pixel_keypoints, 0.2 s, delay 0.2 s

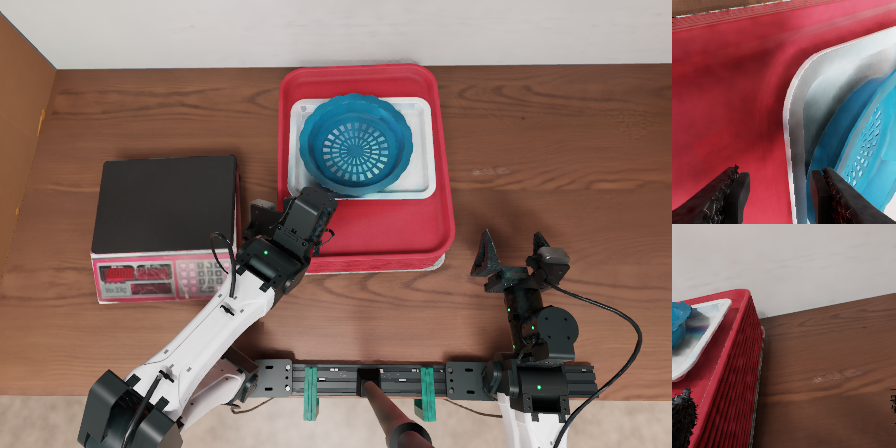R 312 29 748, 0 -92 40, 99 6 14, 90. L -51 -29 795, 8 -42 91, 9 -90 -42, 29. Camera 916, -2 -31 -95

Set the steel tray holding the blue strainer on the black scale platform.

R687624500 L463507510475452511475483507
